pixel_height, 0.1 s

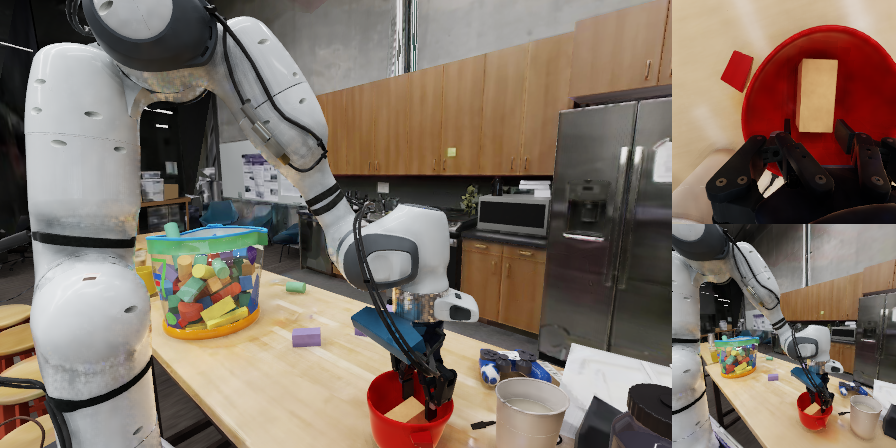R 131 402 504, 0 100 0, -49 0 87, 52. Camera 459, -1 16 99, 100 3 0

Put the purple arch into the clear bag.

R418374109500500500504
